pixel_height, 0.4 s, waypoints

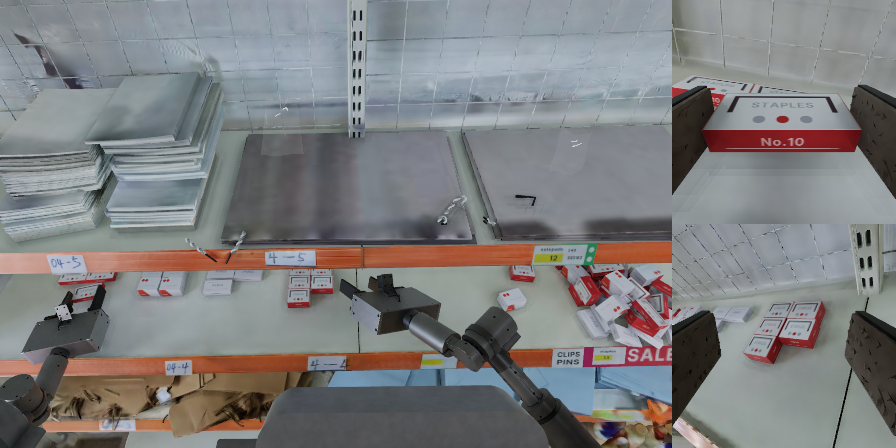R 28 772 541, -55 40 74, 82 42 38, 65. L -622 877 598, -11 14 98, 98 -14 13, 68. Camera 918, -2 73 68, 100 3 0

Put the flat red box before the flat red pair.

R359286146500500499501 L090293031496508508489
